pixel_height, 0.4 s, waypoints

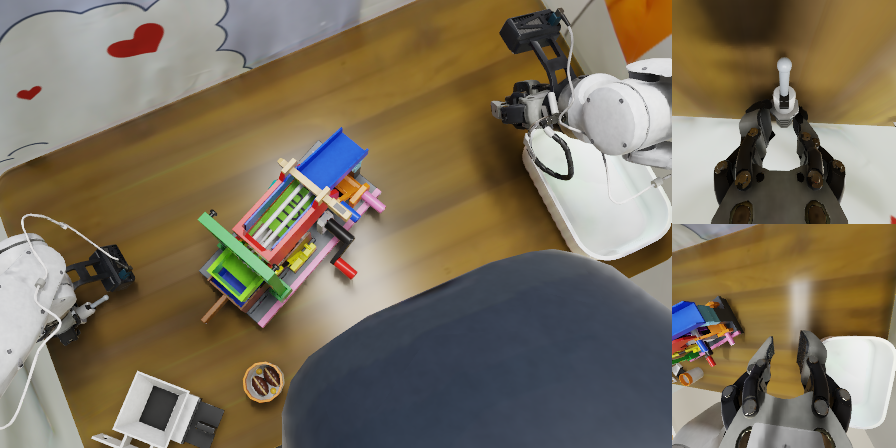R 244 850 361, -36 84 40, 91 22 36, 33. L -430 1015 63, -21 97 -15, 55 -1 -83, 27. Camera 1030, 0 98 21, 100 0 0

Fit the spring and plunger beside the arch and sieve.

R506105180500500500501 L071314039500488500473
